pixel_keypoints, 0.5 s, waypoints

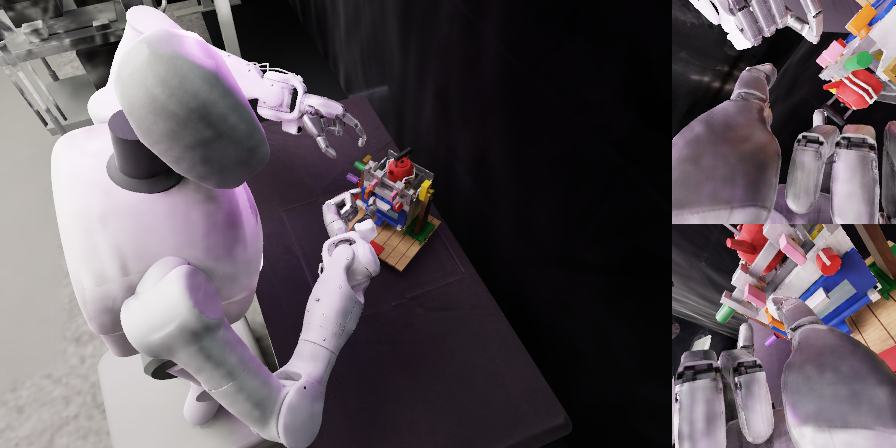R 72 -70 1091, 61 -70 37, 79 55 -26, 27, tips -51 -75 196, -47 -110 195, -27 -77 96, -7 -80 91, 11 -88 81. L 21 -182 1076, 39 92 6, 89 -39 23, 61, tips -56 61 196, -56 134 197, -27 77 97, -6 80 92, 12 87 83. Camera 1063, -1 -56 -83

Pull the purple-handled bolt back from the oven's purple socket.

R500509500520449501538466499t500500500i500500500m500500500r500500500l500500500 L489345593516400609500413598t503508499i504490499l500500500
